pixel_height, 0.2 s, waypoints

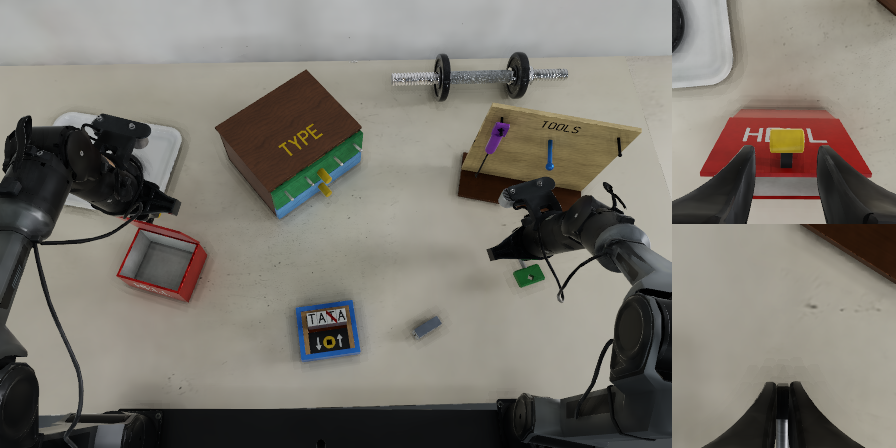R 320 816 302, -9 97 23, 95 2 32, 7. L -284 677 311, 5 98 18, 96 0 -26, 35. Camera 865, 0 92 38, 100 -1 0

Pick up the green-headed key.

R519241057501499499493 L142205188500500500501
